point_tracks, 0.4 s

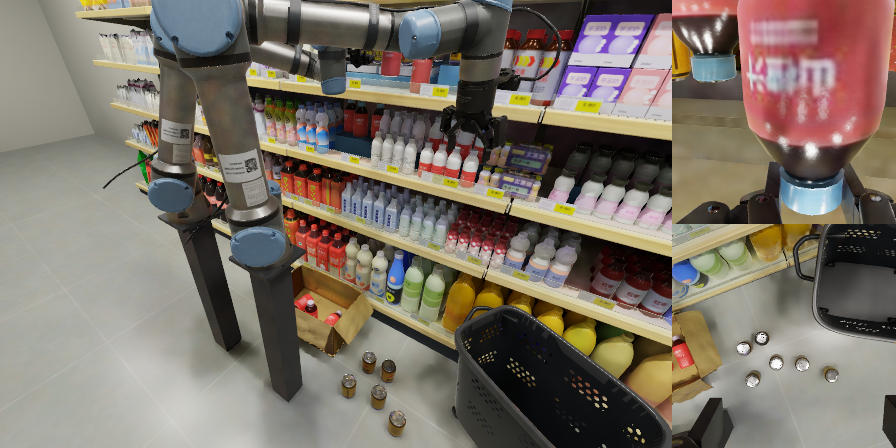R 312 -161 710, 14 78 61, 56 44 -70, 88. L 187 -631 953, 76 -40 51, -65 -41 64, 33. Camera 1298, 0 -84 -54
0: (474.4, 104.5, 0.637)
1: (448.5, 150.0, 0.747)
2: (488.0, 163.0, 0.672)
10: (368.3, 28.4, 0.891)
11: (388.4, 26.0, 0.970)
12: (401.3, 25.9, 0.936)

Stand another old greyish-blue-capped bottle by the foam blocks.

0: (474.3, 104.6, 0.637)
1: (448.4, 150.2, 0.747)
2: (487.9, 163.1, 0.672)
10: (382.4, 34.5, 0.932)
11: (403.7, 31.6, 1.002)
12: (408.6, 31.5, 0.989)
